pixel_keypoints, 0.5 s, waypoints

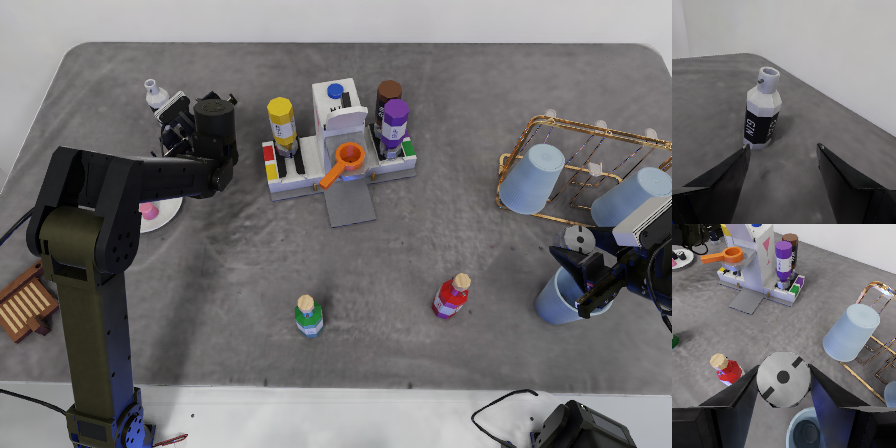R 297 25 549, -44 -29 85, 82 -51 25, 39. L -288 -214 844, -53 -56 64, 74 -67 3, 60. Camera 726, -1 -46 -89

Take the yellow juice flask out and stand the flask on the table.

R837587503727536511739524493 L378401388393342416391399458
